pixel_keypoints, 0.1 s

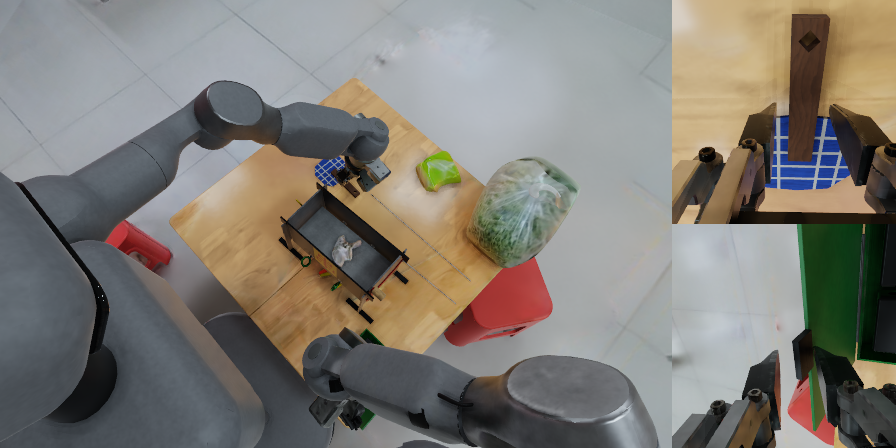R 119 367 863, 41 49 77, -64 -44 63, 26. L 31 -130 1226, -14 22 97, -75 61 -25, 36. Camera 1111, 0 -38 -93

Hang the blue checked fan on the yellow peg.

R537744500565772498547746502 L517416506504444506516430504
